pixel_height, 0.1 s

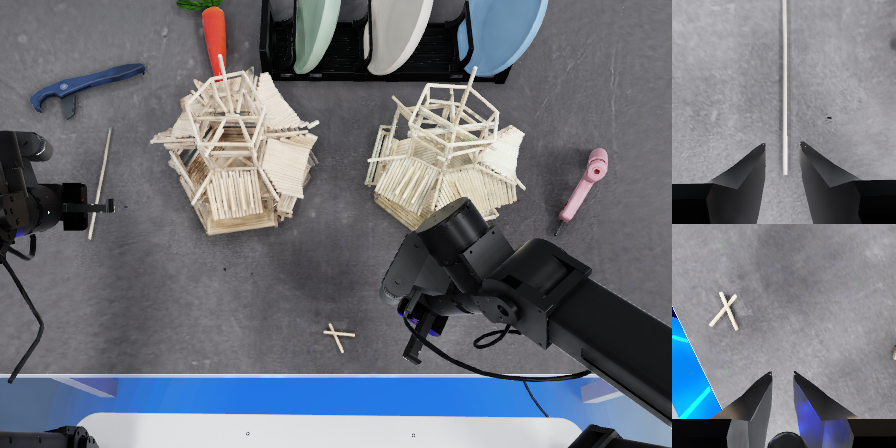R 102 733 214, -37 91 19, 45 -1 89, 13. L -354 763 352, 1 87 49, 100 0 -1, 21. Camera 848, 2 92 39, 100 -2 0

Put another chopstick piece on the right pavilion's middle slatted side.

R373318078496465485503 L069205085500500500501
